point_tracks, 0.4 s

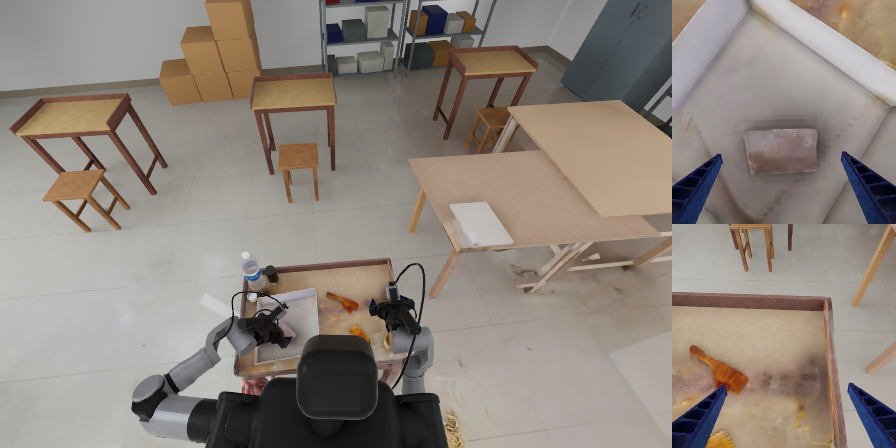R 198 292 1159, -13 -27 95, 99 -14 10, 103. L -219 431 1207, 39 21 90, 71 55 -44, 103. Camera 1303, -1 -62 -78
0: (395.9, 314.8, 1.045)
1: (370.8, 300.2, 1.153)
2: (401.0, 295.2, 1.165)
10: (265.2, 331.8, 1.100)
11: (292.6, 339.1, 1.180)
12: (273.8, 317.9, 1.234)

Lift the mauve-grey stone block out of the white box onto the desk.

10: (263.9, 332.3, 1.101)
11: (291.0, 340.0, 1.181)
12: (272.2, 319.0, 1.236)
